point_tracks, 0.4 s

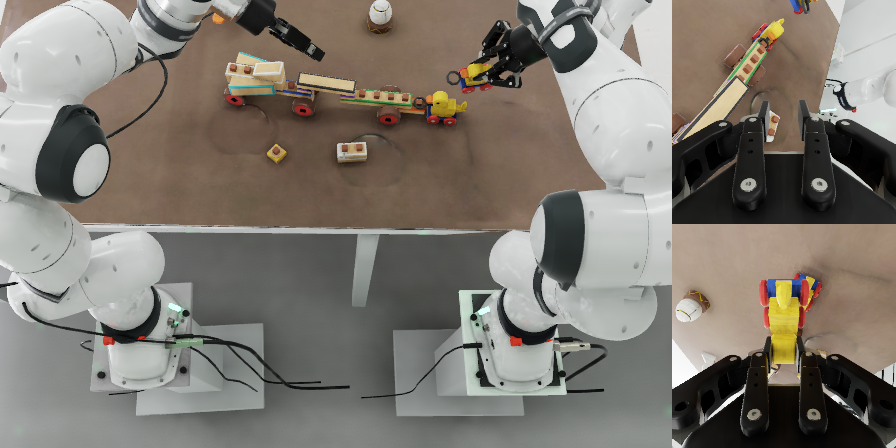R 289 -312 1174, -52 16 84, 16 98 -9, 27. L -41 -335 1137, 79 43 45, 29 38 -88, 30. Camera 1153, 0 -36 -93
0: (525.2, 45.6, 1.073)
1: (476.3, 59.3, 1.176)
2: (480.5, 81.4, 1.172)
10: (263.9, 17.7, 1.083)
11: (318.6, 55.0, 1.115)
12: (312.0, 51.9, 1.159)

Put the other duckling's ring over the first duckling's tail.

0: (555.9, 52.3, 1.085)
1: (507.0, 75.5, 1.187)
2: (507.7, 84.4, 1.181)
10: (263.9, 17.8, 1.084)
11: (318.6, 55.1, 1.115)
12: (312.0, 52.1, 1.159)
